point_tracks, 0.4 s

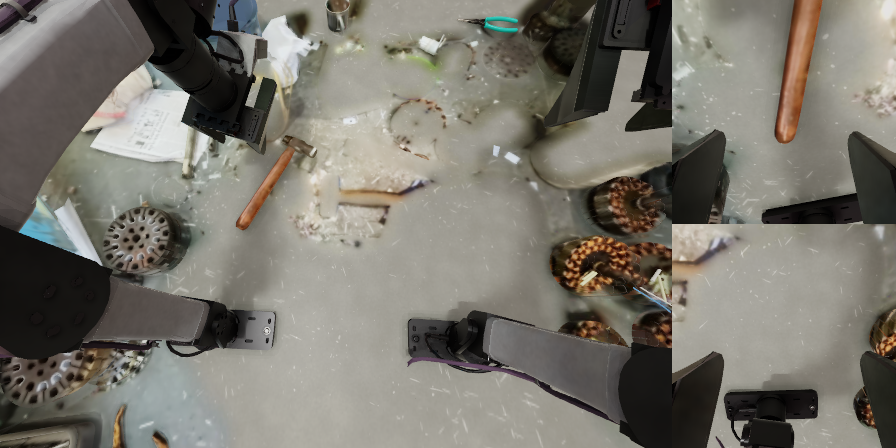R 295 -123 295, 5 -17 98, 100 8 -4, 87. L -169 -150 466, 13 6 99, 94 31 -14, 78. Camera 556, -2 -29 -96
0: (762.7, 72.5, 0.177)
1: (548.5, 112.6, 0.297)
2: (646.4, 118.4, 0.293)
10: (197.6, 106.1, 0.347)
11: (266.3, 147.5, 0.459)
12: (217.4, 133.0, 0.473)

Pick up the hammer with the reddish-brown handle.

10: (251.0, 124.9, 0.446)
11: (294.4, 160.5, 0.558)
12: (256.2, 143.9, 0.572)
